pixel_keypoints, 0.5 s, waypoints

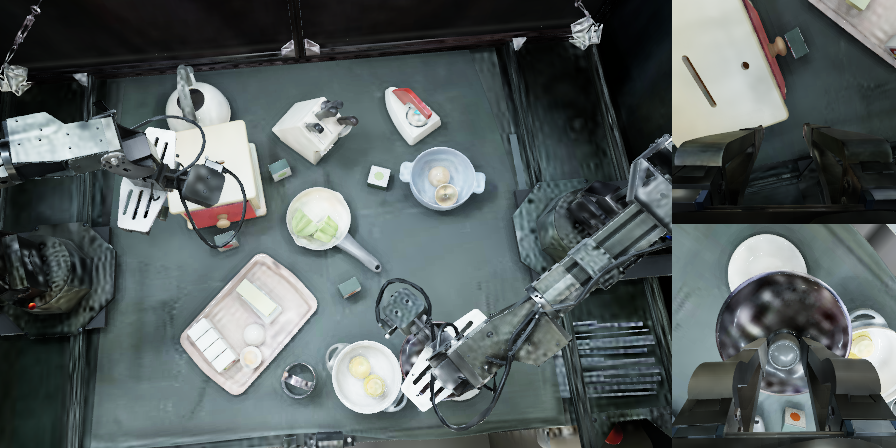R 161 210 758, 4 25 97, -72 68 -14, 25. L -269 -37 788, 0 28 96, -17 95 -28, 34. Camera 909, -1 -27 -96

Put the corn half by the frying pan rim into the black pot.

R541732505542721501533734507 L303422500327487501336444499
